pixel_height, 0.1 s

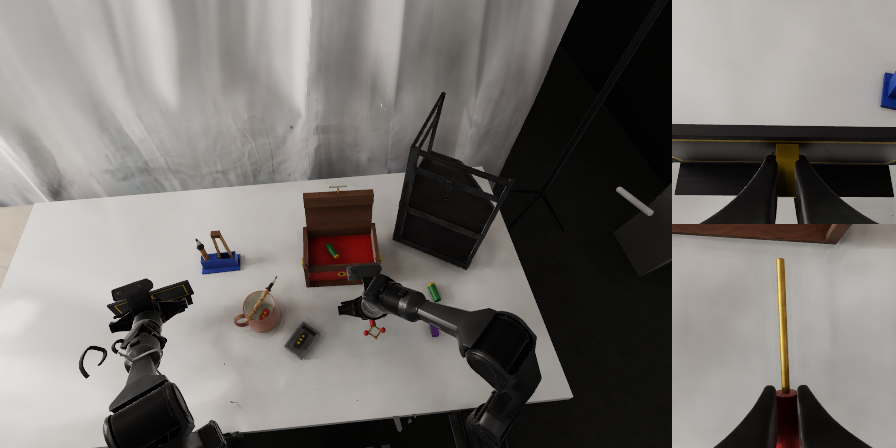R 72 978 409, -3 97 24, 99 -1 16, 13. L -456 926 406, -34 67 66, 92 8 39, 12. Camera 1057, -1 82 57, 100 1 0

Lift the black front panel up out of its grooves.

R357310068504505504487 L151315105498500492488
